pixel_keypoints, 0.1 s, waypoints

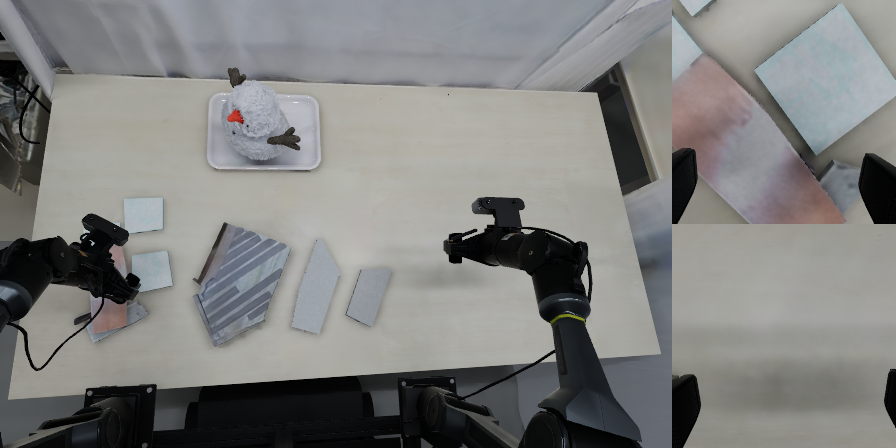R 272 41 772, -14 -1 99, 99 -1 14, 98. L -431 99 752, -10 22 97, 87 50 -3, 90. Camera 871, 13 -25 -96

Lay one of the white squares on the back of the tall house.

R670537500607532501666530501 L261555508308605497282528517
